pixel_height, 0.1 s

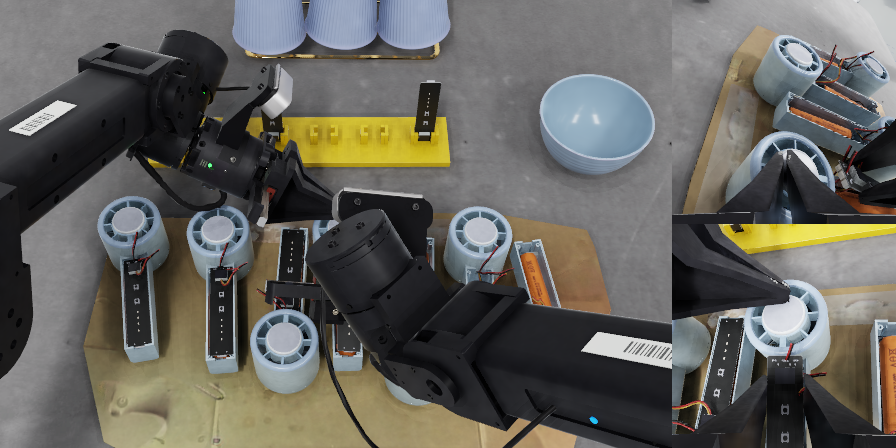R 11 634 367, -22 69 69, 97 25 6, 20. L -3 631 435, 88 43 -18, 4 -46 -89, 0. Camera 700, 0 83 55, 100 0 0

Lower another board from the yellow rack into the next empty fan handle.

R351280061498502491488 L331215057500499505500
